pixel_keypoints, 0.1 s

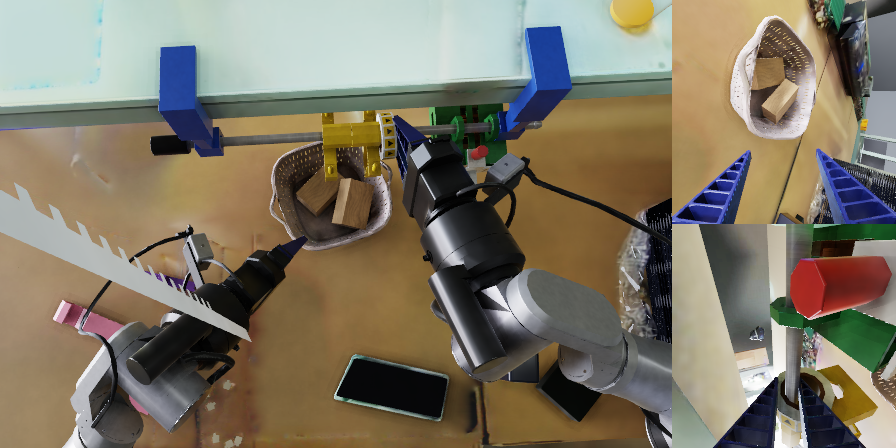R 78 -122 635, -27 -80 53, 3 54 84, 22. L -68 43 776, 47 -49 74, 48 -56 -68, 66. Camera 924, 0 -24 -97

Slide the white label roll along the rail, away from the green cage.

R592471503559346507557377501 L410610500467520502446561498
